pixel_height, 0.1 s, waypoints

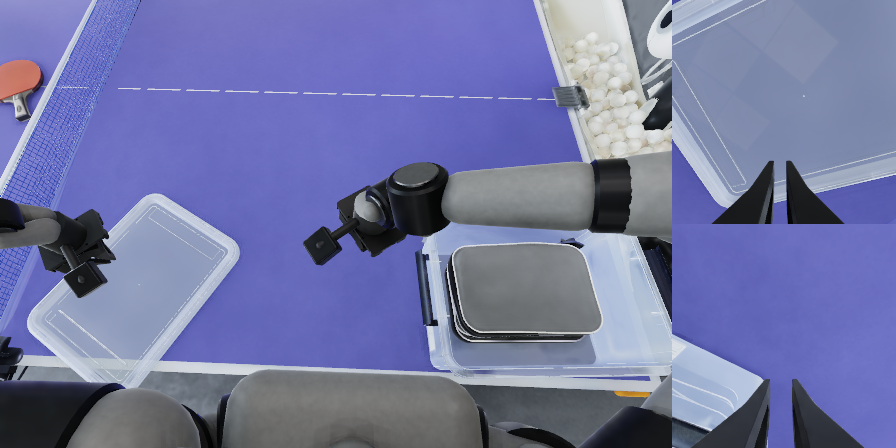R 49 571 233, -3 100 -2, -53 0 85, 13. L -432 626 225, 10 99 0, -81 8 -58, 7. Camera 775, 0 91 42, 100 0 0

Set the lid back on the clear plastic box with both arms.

R348238194498495501506 L103269139500500500507
